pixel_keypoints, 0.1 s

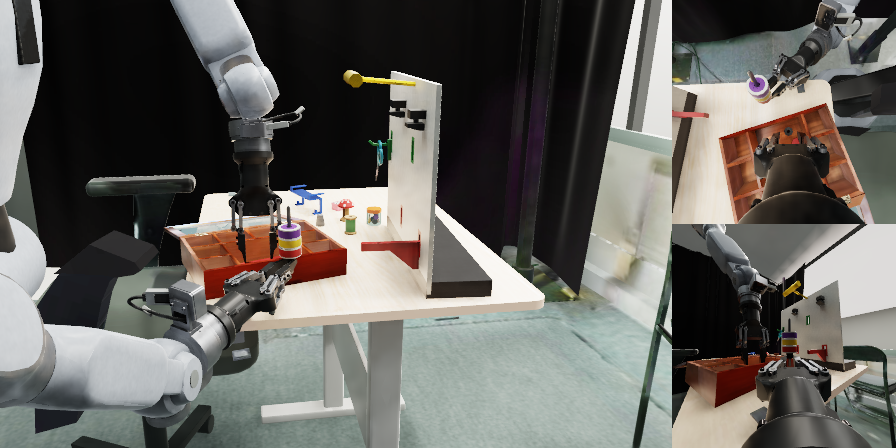R -76 63 946, 51 -44 74, 85 15 -50, 16. L -136 64 1027, 4 100 4, -99 5 -15, 43. Camera 406, 0 -95 -30

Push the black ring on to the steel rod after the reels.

R407617500449557496459560504 L420471501407574502439571501
